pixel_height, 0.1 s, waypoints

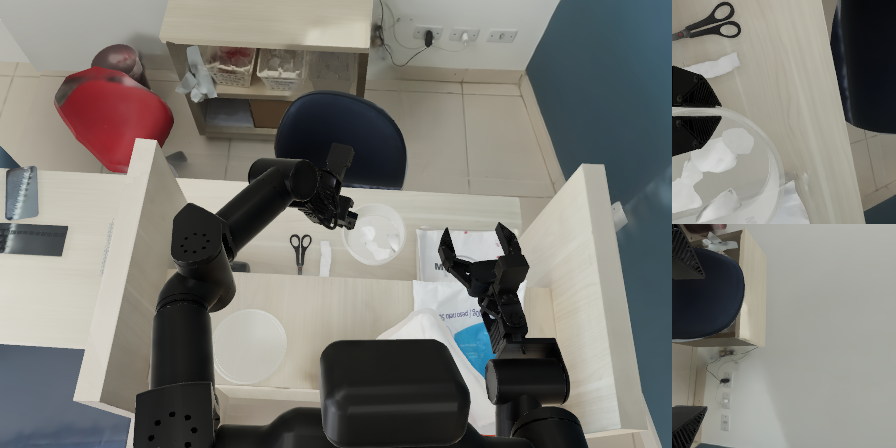R 295 1028 469, -12 24 96, 99 3 12, 103. L 51 1221 553, 26 95 16, 92 -20 -33, 7. Camera 1432, 2 91 41, 100 -2 0

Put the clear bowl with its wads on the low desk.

L343236173498489500493
